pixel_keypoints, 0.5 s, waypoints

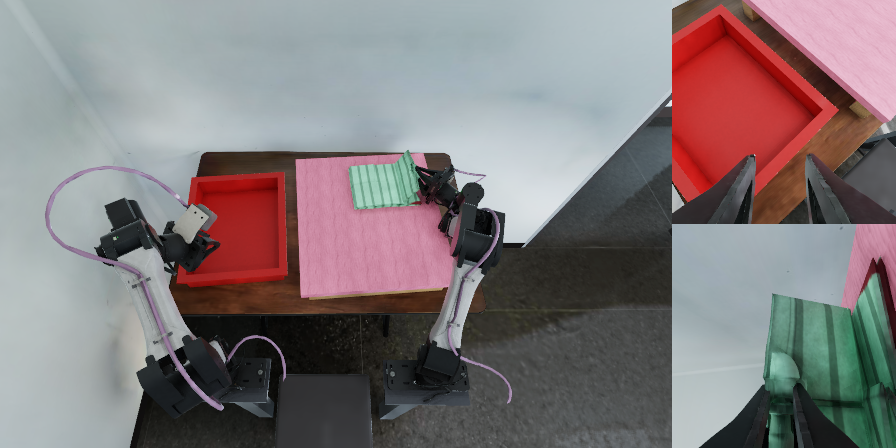R 245 -157 1103, -70 -65 29, -21 58 78, 12. L -287 40 837, 42 -8 90, 79 53 -32, 30. Camera 1009, 2 -53 -85

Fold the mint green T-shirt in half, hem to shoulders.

R614457496583417497580423490 L331537500382535500367517500
